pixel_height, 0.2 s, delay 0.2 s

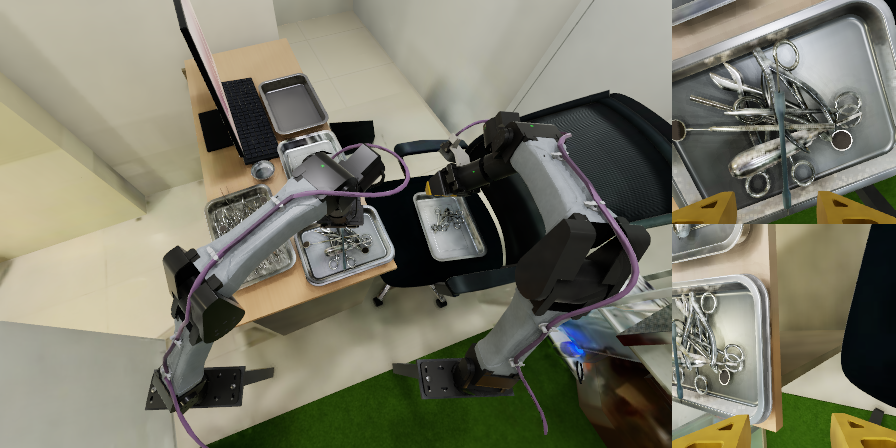R 250 570 380, -56 82 14, 82 51 28, 29. L 13 570 299, 7 96 26, 100 -6 -2, 29. Camera 736, 0 89 45, 100 0 0

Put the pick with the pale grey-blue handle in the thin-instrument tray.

R434191166500500500499 L339222163496499503499
